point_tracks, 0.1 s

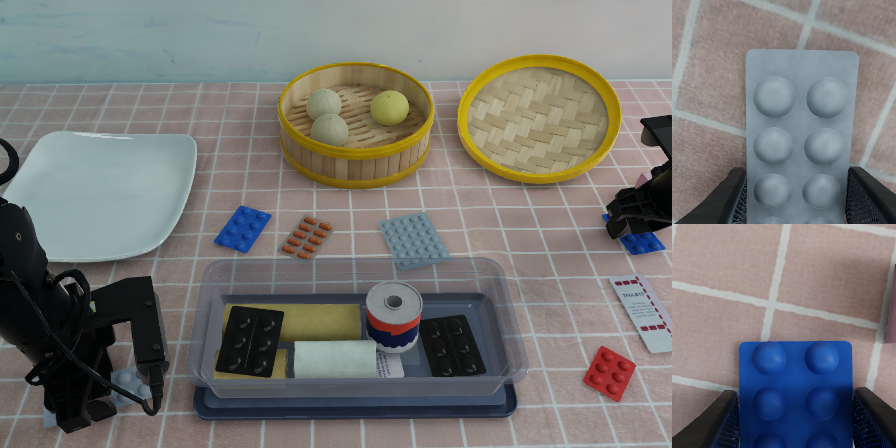R 375 0 707, -8 39 92, 97 -17 16, 46. L -230 161 553, 8 67 73, 32 68 -66, 40. Camera 526, 0 -69 -73
0: (698.3, 179.3, 0.597)
1: (610.7, 228.4, 0.702)
2: (657.6, 219.5, 0.713)
10: (44.9, 320.7, 0.465)
11: (103.1, 415.1, 0.533)
12: (100.3, 361.9, 0.573)

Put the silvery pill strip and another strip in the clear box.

0: (692.3, 183.1, 0.601)
1: (622.1, 229.8, 0.709)
2: (637.6, 226.9, 0.712)
10: (50.1, 323.8, 0.470)
11: (105.3, 397.5, 0.552)
12: (104.4, 379.8, 0.565)
